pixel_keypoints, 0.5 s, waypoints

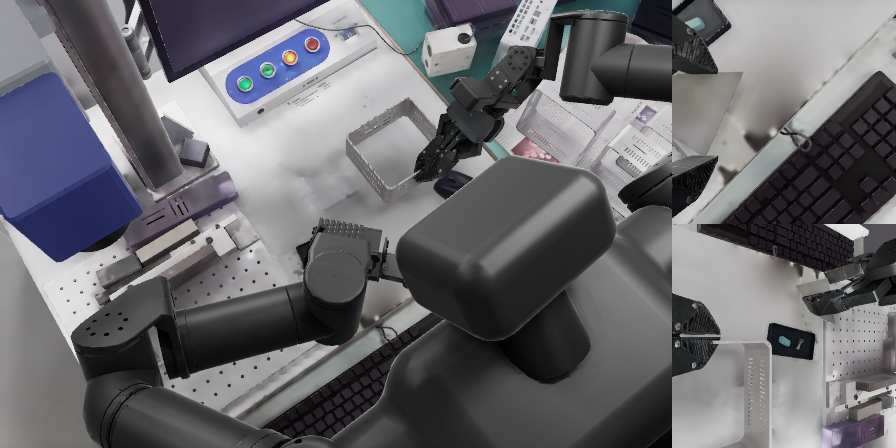R 142 -86 1138, -57 65 50, -58 -75 32, 3. L 17 116 1115, 0 37 93, -19 91 -36, 75. Camera 1117, 0 -38 -93

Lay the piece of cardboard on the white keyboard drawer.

R632346500587429501581418499 L517577534512647532521573529
